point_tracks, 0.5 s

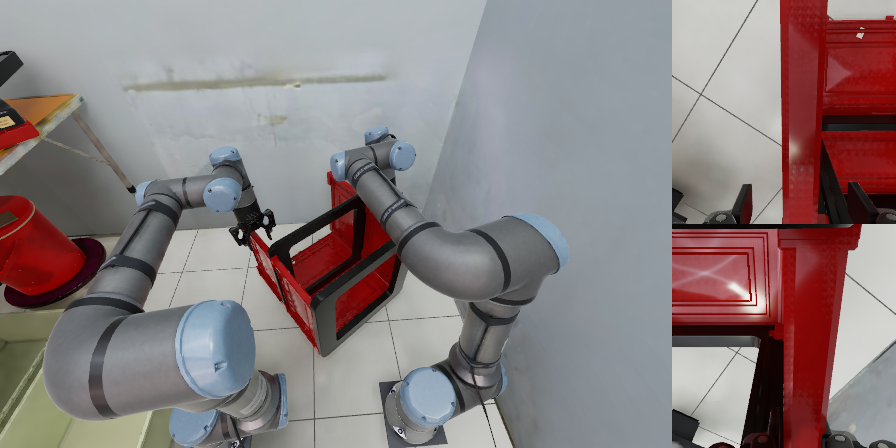R 195 -13 966, 24 83 50, 76 -48 43, 26. L -249 63 890, 13 77 62, 77 -47 43, 67. Camera 1062, -1 -68 -73
0: (385.6, 190.4, 0.906)
1: (386.2, 223.5, 0.956)
2: (394.8, 217.5, 0.976)
10: (248.4, 214.1, 0.815)
11: (272.0, 236.5, 0.909)
12: (248.4, 249.9, 0.871)

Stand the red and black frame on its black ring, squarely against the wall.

0: (386.0, 190.2, 0.905)
1: (389.1, 221.6, 0.961)
2: (392.9, 218.9, 0.970)
10: (241.9, 203.9, 0.818)
11: (266.7, 228.0, 0.908)
12: (243.0, 241.1, 0.870)
